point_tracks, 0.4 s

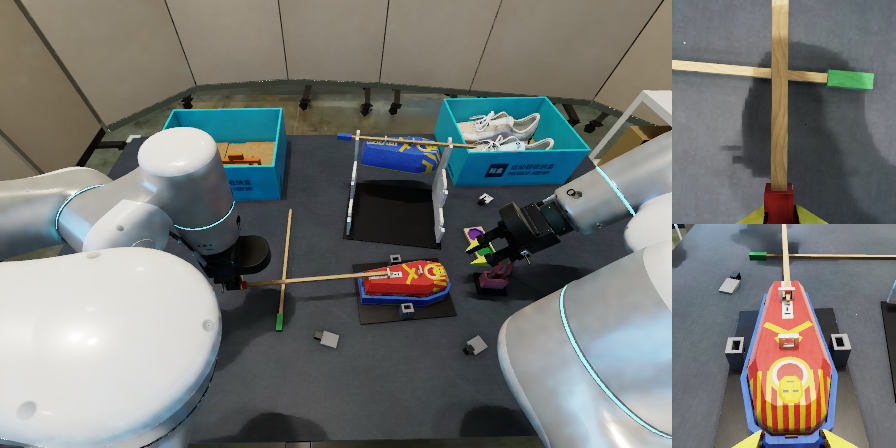R 312 73 700, -69 49 53, -8 -78 62, 29. L -225 136 699, 0 61 79, 10 79 -61, 14. Camera 736, 0 -61 -79
0: (528.5, 231.1, 0.636)
1: (478.1, 265.8, 0.685)
2: (470.4, 247.4, 0.715)
10: (220.5, 255.9, 0.604)
11: (235.5, 291.0, 0.689)
12: (236.9, 277.4, 0.709)

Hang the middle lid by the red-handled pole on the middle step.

0: (528.5, 231.1, 0.636)
1: (478.2, 266.0, 0.684)
2: (470.4, 247.3, 0.715)
10: (245.0, 253.1, 0.606)
11: (257.1, 285.6, 0.695)
12: (257.6, 277.7, 0.707)
